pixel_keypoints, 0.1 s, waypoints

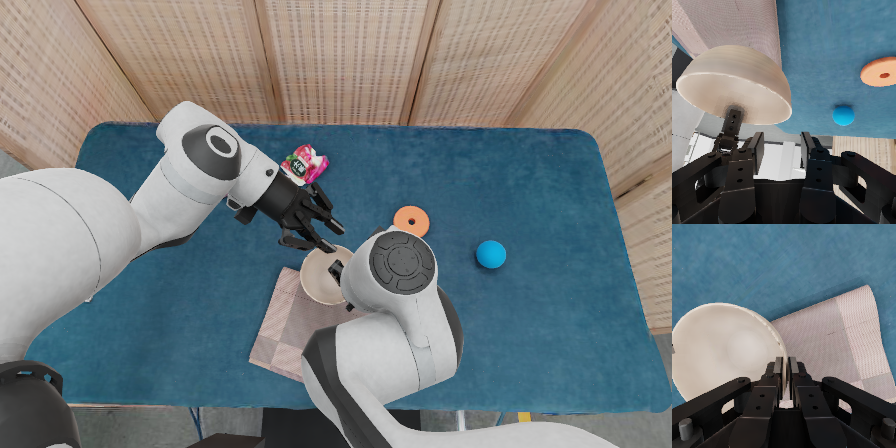R 32 128 707, -11 27 96, 75 66 -10, 5. L -9 23 707, 73 56 38, 36 -80 48, 34. Camera 873, 0 -37 -93

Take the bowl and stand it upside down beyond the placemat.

R529591499513597499521608500 L450472541505509537494546534
